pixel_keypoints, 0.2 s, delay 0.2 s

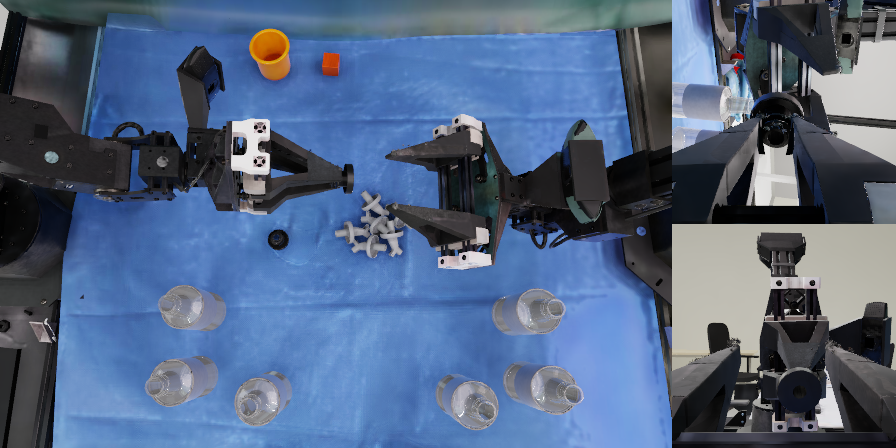R 61 -41 448, -87 -12 -48, 1 -97 23, 45. L -6 -47 475, 99 1 15, 15 -22 -96, 13. Camera 680, -4 -24 -97

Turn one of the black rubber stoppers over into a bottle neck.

R653465500565482501563393499 L379434491504428456504439432
